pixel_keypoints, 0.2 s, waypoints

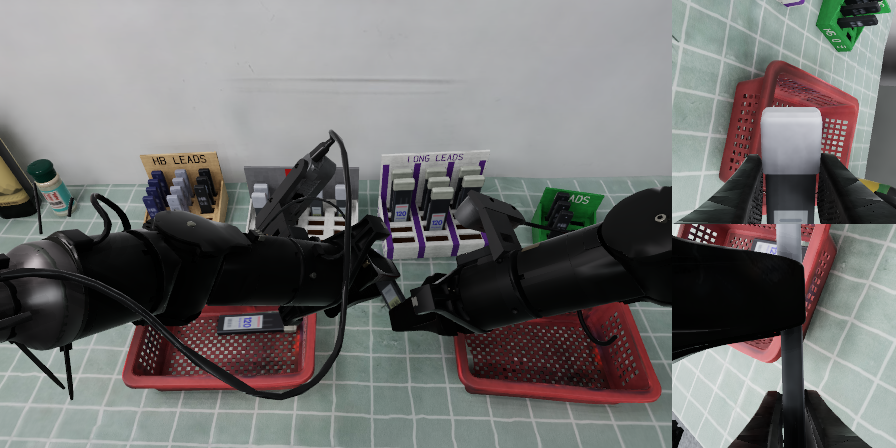R 70 91 447, -68 35 64, 71 12 69, 8. L 44 55 469, 71 13 69, 59 -65 -49, 21. Camera 553, -2 -68 -73

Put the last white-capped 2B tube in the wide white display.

R684591499565638506577637494 L430573456547557452510610474
